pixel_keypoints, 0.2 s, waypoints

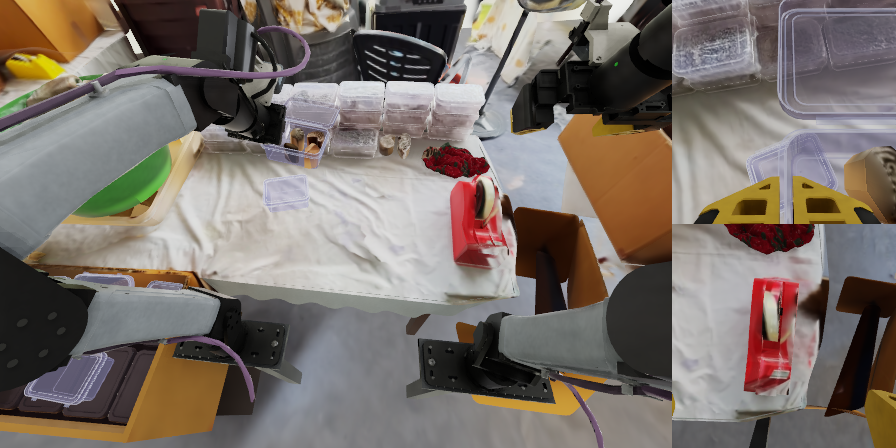R 318 -138 377, 11 17 98, 99 5 -12, 93. L -128 -188 526, 12 -17 98, 97 22 -8, 2. Camera 550, -6 -58 -82

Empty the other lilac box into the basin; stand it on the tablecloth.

R812259500 L357296405406327424398322424
